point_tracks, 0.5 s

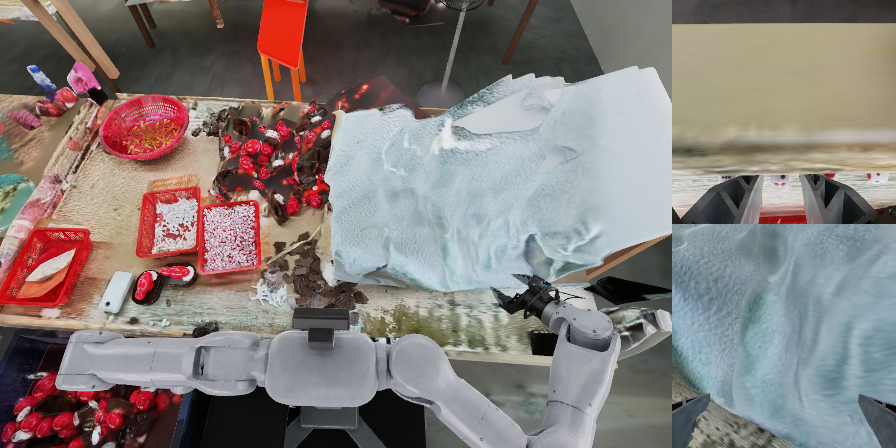R 486 169 1007, -37 -35 86, 89 -41 21, 78. L -434 351 1237, 3 -27 96, -100 -4 2, 19. Camera 1264, 0 -49 -87
0: (540.2, 305.1, 0.904)
1: (490.5, 290.0, 0.997)
2: (517.2, 274.9, 1.018)
10: (200.1, 343.0, 1.121)
11: (208.3, 322.5, 1.237)
12: (219.3, 323.0, 1.236)

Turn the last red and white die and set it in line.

10: (199.0, 339.8, 1.109)
11: (208.0, 320.8, 1.227)
12: (219.1, 321.0, 1.225)
